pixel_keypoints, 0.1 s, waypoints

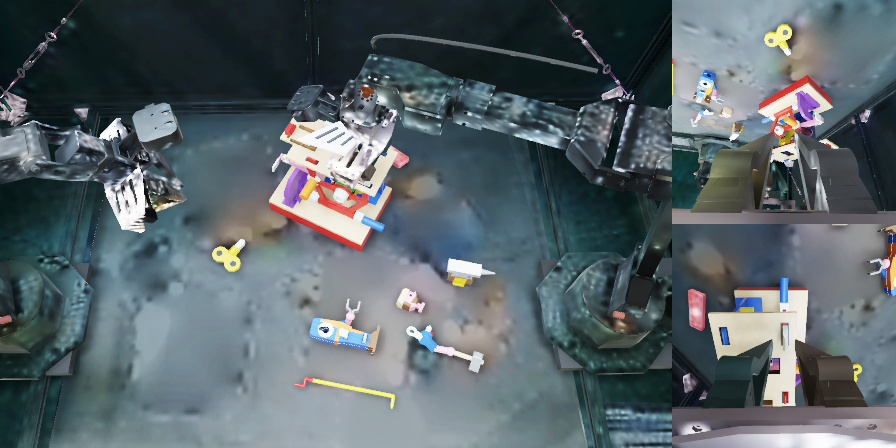R 42 -79 907, -4 45 89, -46 79 -41, 21. L -220 -46 835, 57 17 80, -36 -83 43, 18. Camera 961, 1 -45 -89

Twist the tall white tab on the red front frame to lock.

R533362516533418513524445515 L267420500340438498346466500
